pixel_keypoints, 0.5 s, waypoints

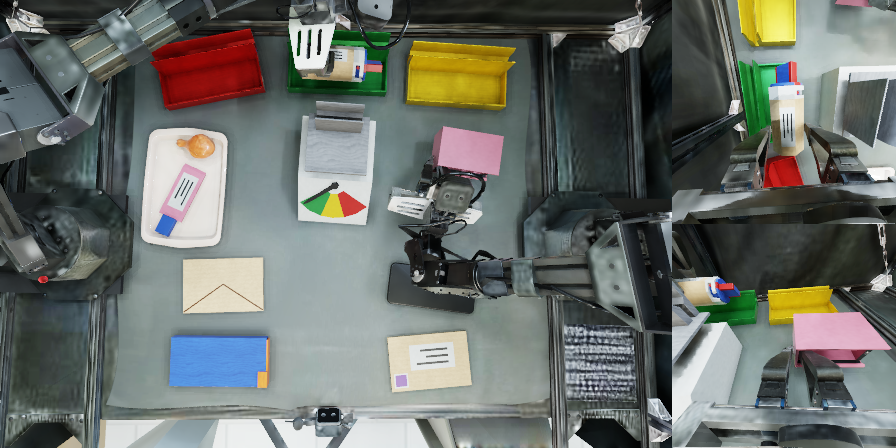R 180 -112 660, 14 -90 41, 99 16 1, 4. L -18 -282 614, 23 9 97, -5 100 -8, 51. Camera 705, 2 -7 -100

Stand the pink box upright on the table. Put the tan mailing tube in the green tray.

R596497500593407500604410500 L463172515485268513487218511
